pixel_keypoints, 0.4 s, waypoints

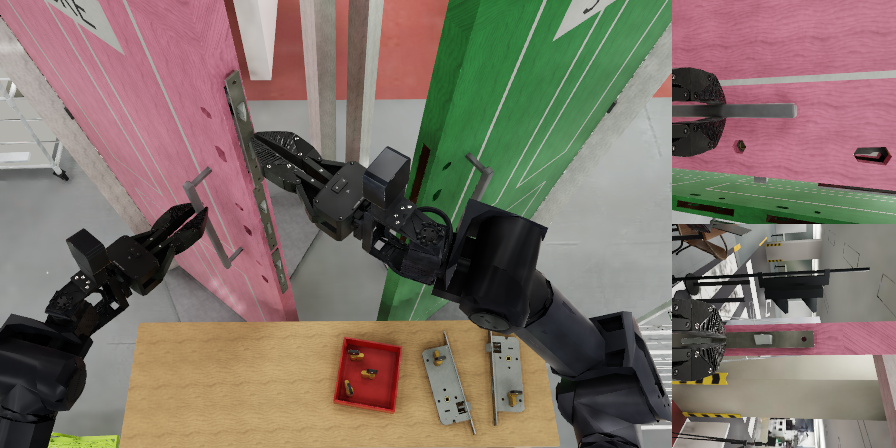R -98 -106 691, -79 -56 27, 62 -70 35, 6. L -231 -22 910, 61 -62 49, 79 55 -28, 14. Camera 1148, 0 -44 -90

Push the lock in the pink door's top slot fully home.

R493446500416380501426363499 L310549500369485502361475498
